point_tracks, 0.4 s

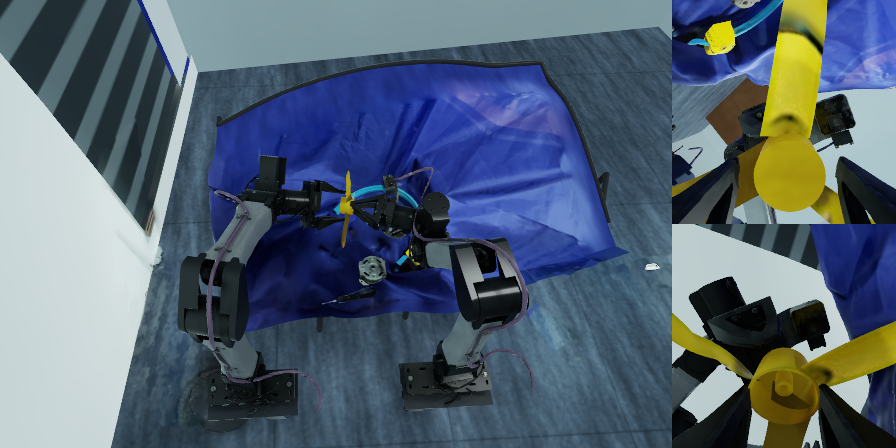R 47 -39 898, -97 -22 9, 4 21 98, 40. L 11 -44 897, 93 4 37, 9 -99 -13, 59. Camera 992, -1 -51 -86
0: (405.5, 218.7, 0.887)
1: (355.8, 204.1, 0.868)
2: (355.6, 210.6, 0.927)
10: (291.6, 202.6, 0.853)
11: (342.2, 189.1, 0.892)
12: (339.0, 222.0, 0.902)

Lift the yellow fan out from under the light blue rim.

0: (405.5, 218.6, 0.887)
1: (355.8, 204.3, 0.871)
2: (355.6, 210.3, 0.925)
10: (291.6, 202.6, 0.853)
11: (342.0, 191.3, 0.892)
12: (339.3, 219.8, 0.902)
